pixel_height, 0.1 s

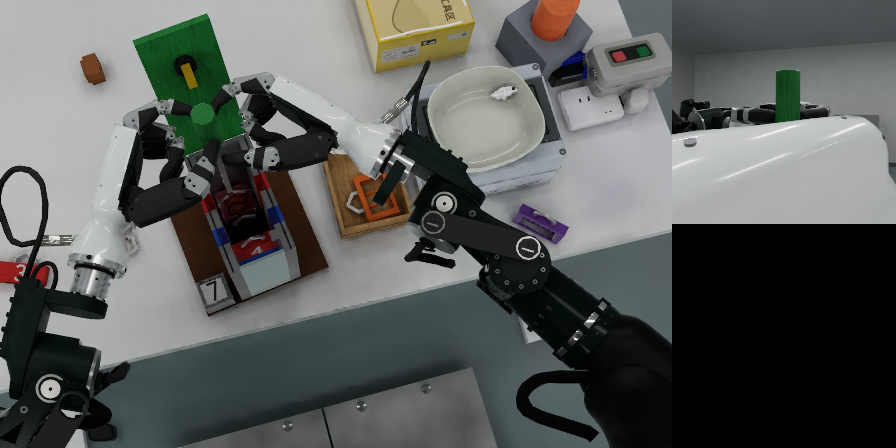R -112 752 315, -83 -42 -37, -40 -1 92, 39, tips -27 120 160, -31 180 177, -33 125 126, -53 131 115, -72 137 105. L -119 733 314, 89 -21 41, -42 0 91, 20, tips 30 121 194, 31 178 204, 39 130 153, 60 135 147, 81 139 140. Camera 1118, 0 96 29, 100 0 0

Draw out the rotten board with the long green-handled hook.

R213141368500500500506t500500500i500499500 L209132385500500500480t500500500i500499500
